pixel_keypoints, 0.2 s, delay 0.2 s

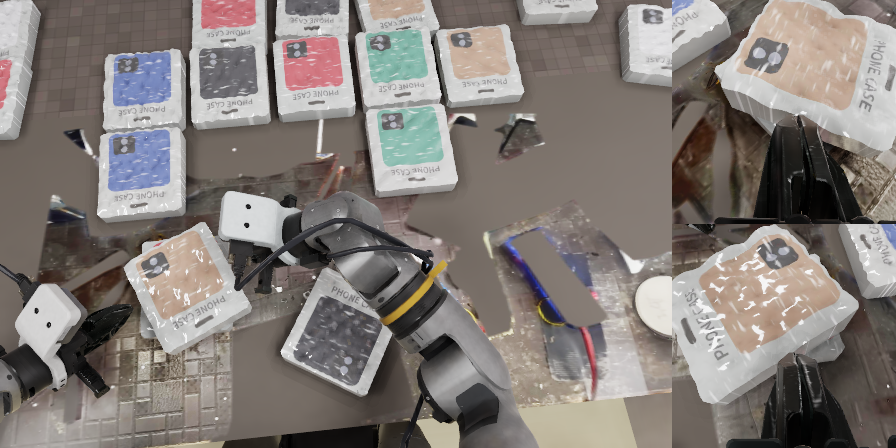R -119 36 641, -75 22 62, 4 -92 38, 0. L -245 102 617, 53 -38 76, 77 58 -25, 0. Camera 680, 0 -37 -93

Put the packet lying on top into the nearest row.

R474521527403562525405540525 L198725530300643525290627525
